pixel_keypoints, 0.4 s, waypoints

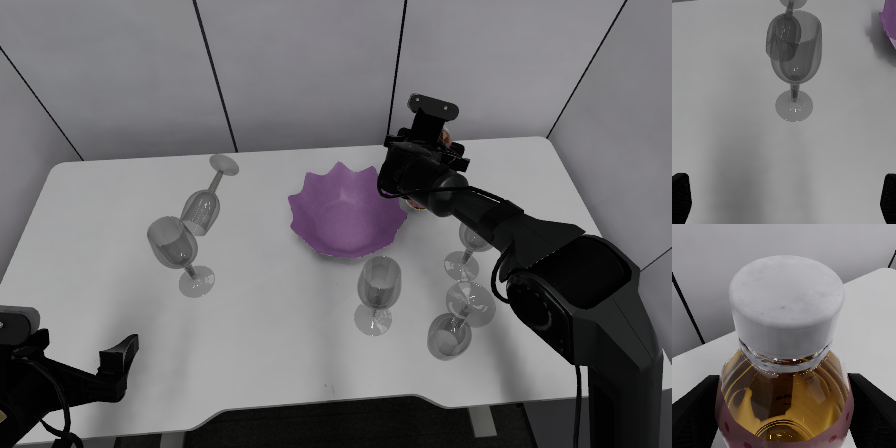R 180 -144 745, 39 -31 86, 89 35 -28, 64. L -291 138 467, 4 -24 97, 100 6 -2, 99. Camera 702, 0 -57 -82

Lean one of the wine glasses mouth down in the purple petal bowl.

R580350356579326367606335383 L248593759347567701266555708
